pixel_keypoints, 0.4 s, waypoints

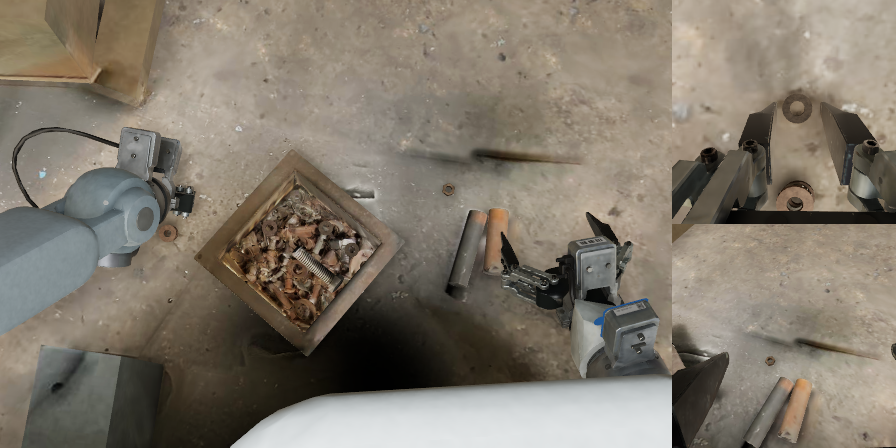R 241 -1 983, -17 -66 73, 98 -22 3, 101. L -226 -46 1216, 6 -11 99, 98 17 -4, 29. Camera 1189, 0 -22 -98

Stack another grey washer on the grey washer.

L318455483359450484323441485
